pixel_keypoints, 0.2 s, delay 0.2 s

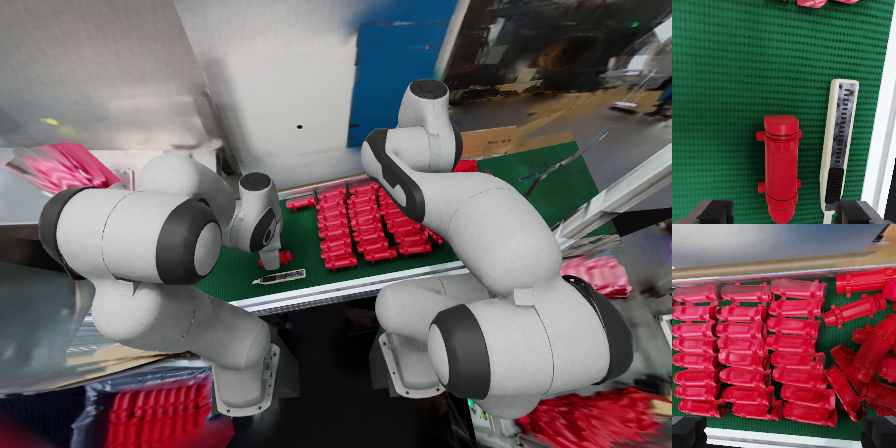R 168 -115 950, 0 47 88, 99 -11 6, 78. L -183 62 1099, -1 56 83, 18 81 -55, 50. Camera 1101, -2 -46 -89

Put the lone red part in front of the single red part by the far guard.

R576384500547433500588427500 L431515530438558535436531527
